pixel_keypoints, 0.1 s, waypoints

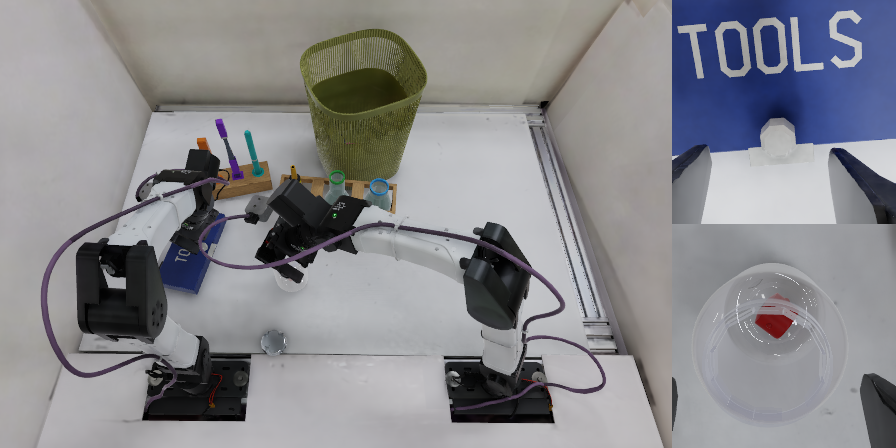R -94 67 898, -55 22 80, 36 -81 47, 80. L -316 33 970, -47 31 82, 30 -82 48, 50. Camera 940, -1 -50 -87

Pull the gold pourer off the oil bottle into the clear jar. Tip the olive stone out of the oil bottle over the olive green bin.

R497510458454540469466505447 L374490459383471470360511489
